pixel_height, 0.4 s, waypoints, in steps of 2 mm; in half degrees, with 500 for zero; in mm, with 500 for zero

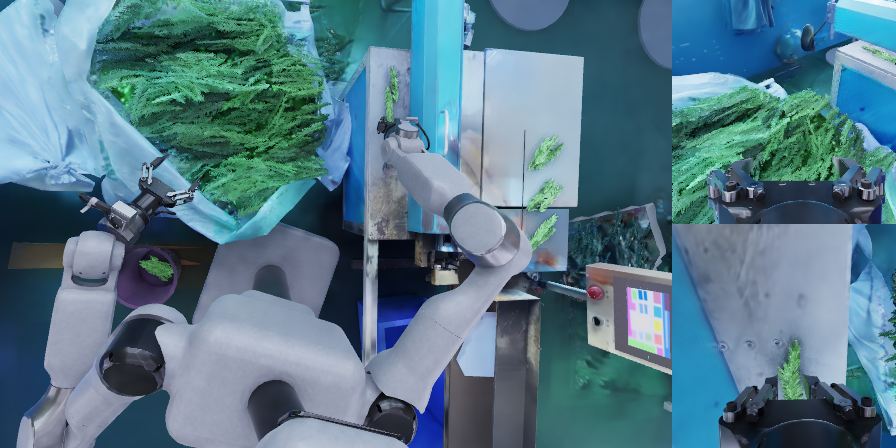R 366 1092 270, 17 86 48, -98 12 14, 26. L -213 949 96, 45 60 66, 81 3 -58, 88. Camera 1717, 18 98 -5, 98 -18 0

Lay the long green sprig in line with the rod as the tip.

R389119311500500500474
